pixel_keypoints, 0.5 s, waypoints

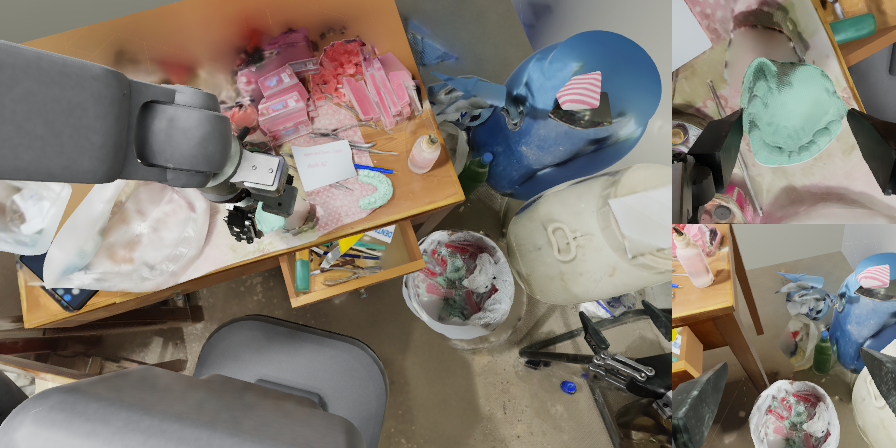R 381 116 591, -14 -65 75, 99 -16 4, 88. L -116 -15 715, 14 24 96, -23 95 -21, 66. Camera 769, 0 -21 -98

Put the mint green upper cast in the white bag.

L405453493427506500434467488
